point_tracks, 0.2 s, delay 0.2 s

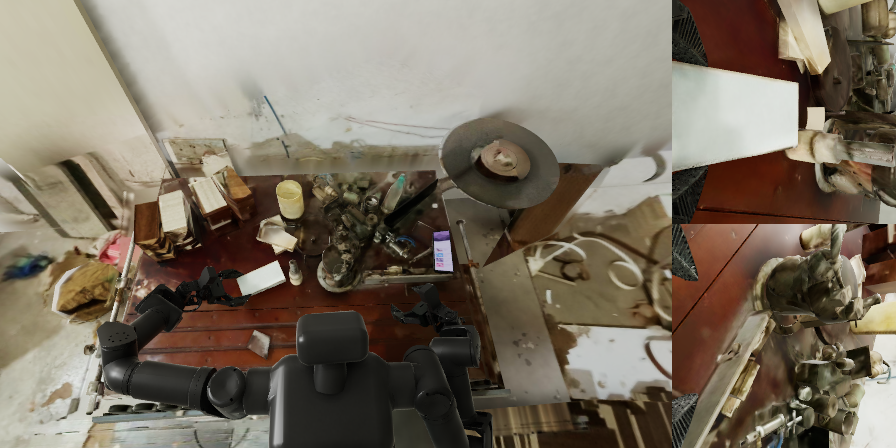R 221 249 1287, -49 -21 85, 79 -52 33, 95. L -326 231 1393, 75 -3 66, 45 76 -47, 84. Camera 1339, 0 -52 -85
0: (422.5, 309.1, 1.185)
1: (386.8, 304.9, 1.269)
2: (410.9, 285.9, 1.306)
10: (219.5, 289.6, 1.313)
11: (254.5, 296.6, 1.368)
12: (245.3, 273.6, 1.417)

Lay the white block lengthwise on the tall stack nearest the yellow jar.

0: (422.6, 309.1, 1.185)
1: (386.9, 304.8, 1.269)
2: (410.9, 285.8, 1.306)
10: (219.6, 288.9, 1.311)
11: (253.9, 293.4, 1.371)
12: (246.4, 274.9, 1.410)
